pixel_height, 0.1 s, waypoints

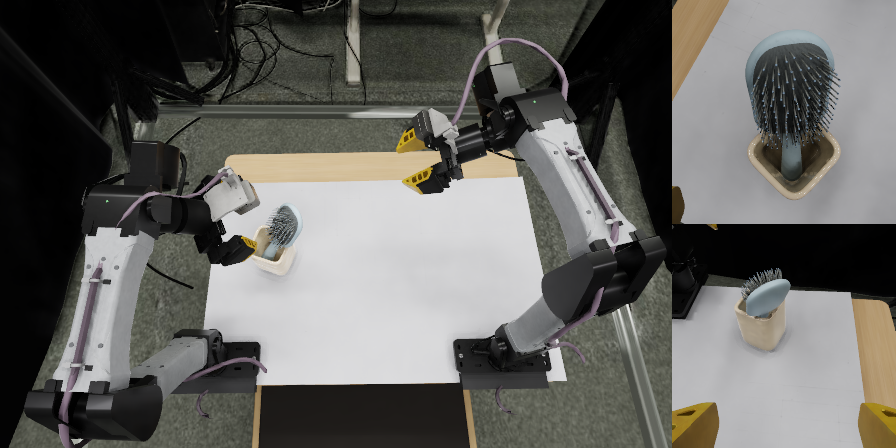R 117 598 349, -89 45 -10, -11 0 99, 60. L -183 649 262, 53 81 24, 43 -2 -90, 93. Camera 900, -1 93 37, 100 1 0

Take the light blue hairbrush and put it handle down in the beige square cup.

R406165302499499500501 L241221255502500498501
